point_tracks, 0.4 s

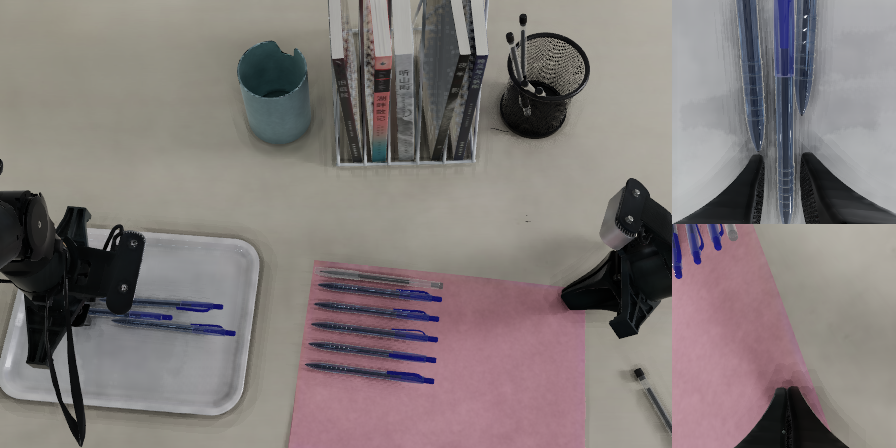R 257 76 876, -68 34 65, 42 -55 72, 0. L -273 90 882, 2 40 92, -11 91 -40, 20. Camera 853, -2 -40 -92
0: (683.8, 260.5, 0.798)
1: (574.7, 300.8, 0.869)
2: (578.6, 289.3, 0.884)
10: (43.1, 268.1, 0.772)
11: (77.5, 325.1, 0.874)
12: (86.3, 289.6, 0.890)

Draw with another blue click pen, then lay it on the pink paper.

0: (683.8, 262.2, 0.800)
1: (576.3, 303.1, 0.873)
2: (580.4, 291.5, 0.887)
10: (42.0, 269.6, 0.772)
11: (79.1, 318.2, 0.877)
12: (83.4, 300.5, 0.885)
